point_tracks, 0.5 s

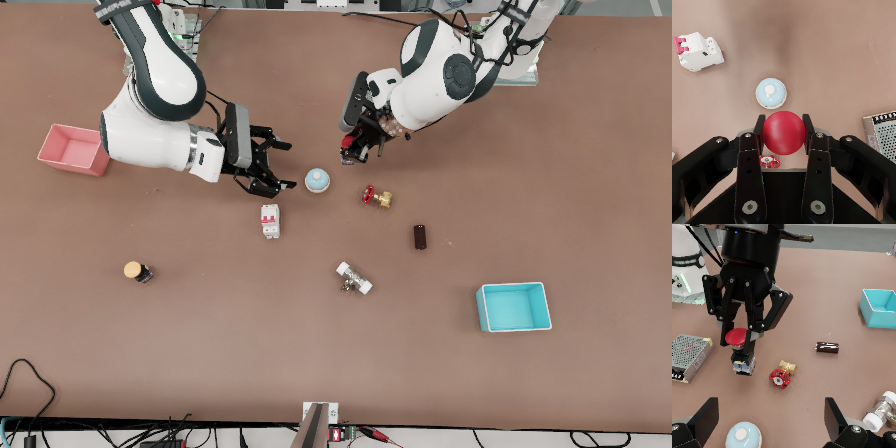R -92 -123 878, 82 7 57, 14 94 -31, 88. L 29 -182 954, -47 15 87, 27 -91 30, 39. Camera 1041, 1 -31 -95
0: (239.1, 157.2, 0.809)
1: (290.1, 144.0, 0.895)
2: (295.4, 189.5, 0.861)
10: (377.5, 127.0, 0.849)
11: (351.8, 134.5, 0.963)
12: (345.0, 156.3, 0.945)

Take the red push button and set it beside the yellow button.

0: (239.1, 157.3, 0.809)
1: (290.0, 144.0, 0.895)
2: (295.4, 189.7, 0.861)
10: (339.7, 134.3, 0.767)
11: (313.0, 154.1, 0.872)
12: (312.0, 162.8, 0.866)
